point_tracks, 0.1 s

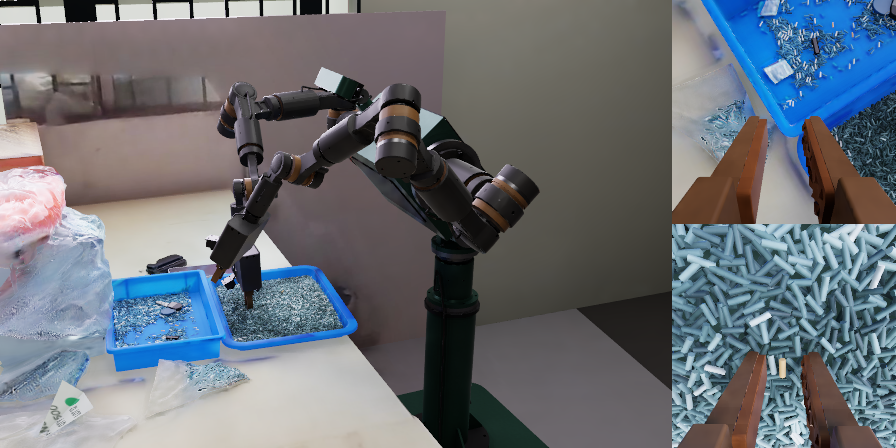R -207 184 1842, 5 93 36, -33 -32 89, 14. L -241 104 1590, -49 78 39, 26 -30 92, 14. Base. Head 0 62. Camera 840, 0 -94 -34
0: (244.3, 255.2, 1.799)
1: (250.4, 304.7, 1.826)
2: (247.1, 298.7, 1.857)
10: (244.2, 229.3, 1.543)
11: (221.8, 271.9, 1.606)
12: (215.1, 277.9, 1.574)
base: (0.000, 0.000, 0.000)
head: (-0.001, 1.083)

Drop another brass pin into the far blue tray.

0: (244.2, 255.4, 1.799)
1: (249.7, 303.8, 1.832)
2: (247.8, 300.3, 1.850)
